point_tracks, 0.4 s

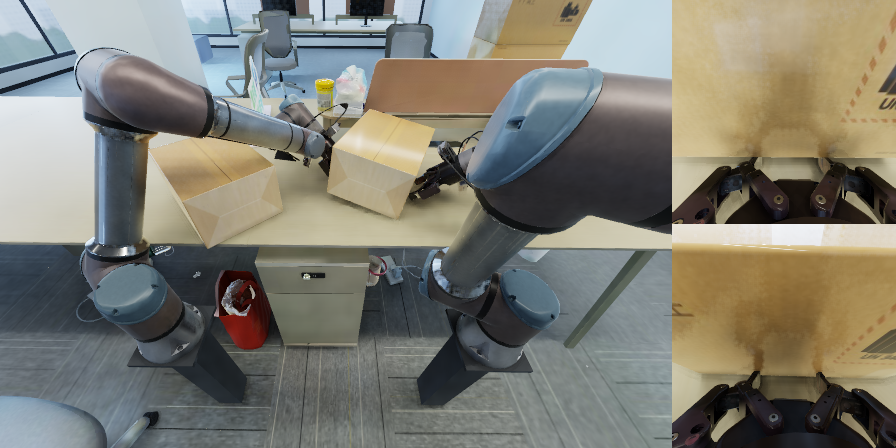R 256 -115 842, -65 30 70, 42 -63 66, 87. L 42 -179 918, 64 71 28, -41 63 -66, 88. Camera 514, 0 -72 -69
0: (446.5, 174.1, 0.758)
1: (408.7, 198.8, 0.807)
2: (415.6, 181.6, 0.877)
10: (326.1, 149.0, 0.885)
11: (341.7, 182.8, 0.883)
12: (353.0, 168.1, 0.954)

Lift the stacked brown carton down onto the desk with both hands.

0: (449.7, 173.6, 0.753)
1: (412.9, 200.4, 0.804)
2: (419.6, 182.9, 0.875)
10: (323.7, 146.8, 0.882)
11: (338.0, 181.6, 0.886)
12: (349.3, 166.9, 0.957)
